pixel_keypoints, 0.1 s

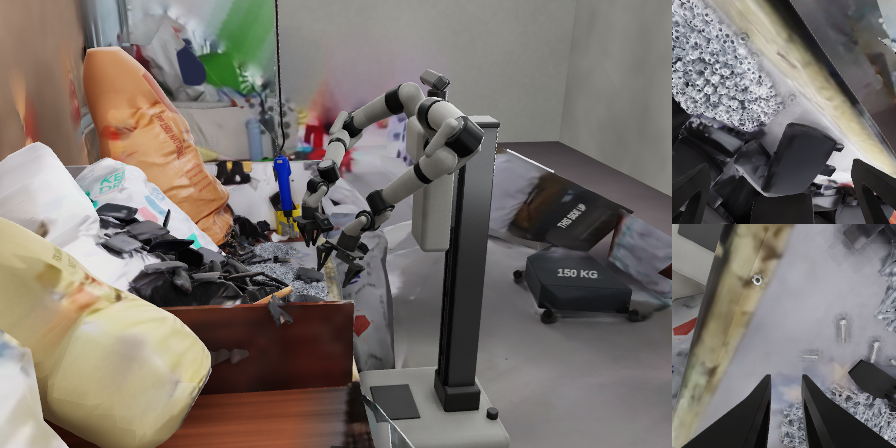R -83 63 2030, 0 94 35, -83 19 -52, 19. L -10 145 1731, -40 89 23, 76 46 -46, 89. Camera 816, 0 -94 -34

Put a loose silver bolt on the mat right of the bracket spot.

R466491487473540489462545484 L517538485508609481484574490
